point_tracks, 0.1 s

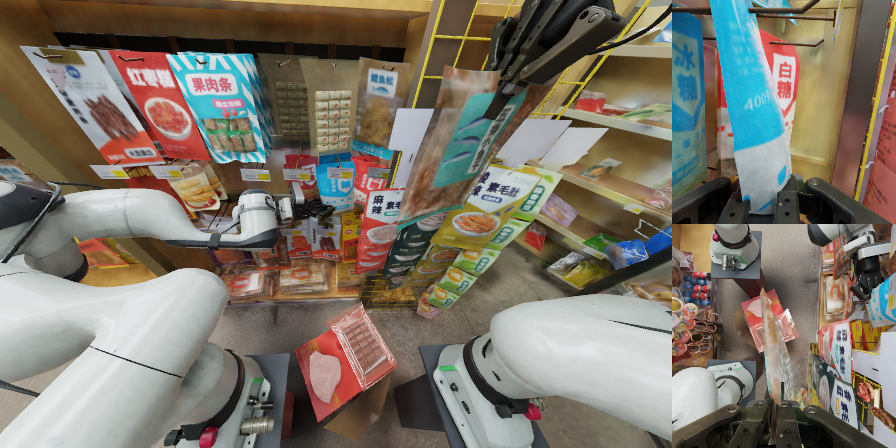R 206 -154 249, -20 72 67, -10 -69 72, 4. L 7 -71 718, 95 -14 27, 30 60 -74, 14. Camera 1217, 3 -72 -70
0: (592.3, -43.1, 0.169)
1: (498.2, 109.8, 0.241)
2: (485.7, 105.3, 0.258)
10: (306.7, 209.1, 0.686)
11: (339.3, 207.7, 0.705)
12: (336.6, 203.1, 0.730)

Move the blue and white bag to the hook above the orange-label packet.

0: (592.4, -42.9, 0.169)
1: (497.2, 109.5, 0.242)
2: (486.7, 105.8, 0.257)
10: (306.4, 213.6, 0.671)
11: (339.3, 212.3, 0.695)
12: (337.8, 209.5, 0.710)
